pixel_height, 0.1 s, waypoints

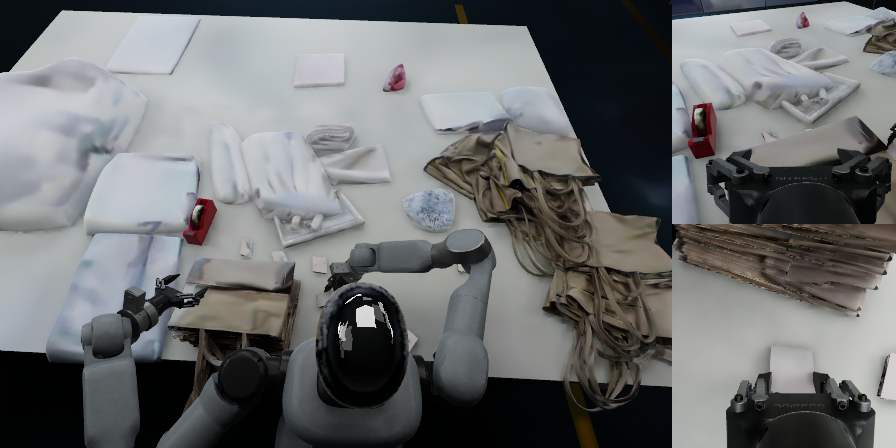R -14 1327 533, -43 90 -11, -24 0 97, 48. L -411 1022 465, 33 58 75, 92 0 -40, 102. Camera 1343, 1 84 55, 100 -2 0

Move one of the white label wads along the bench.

R326293035500499500496
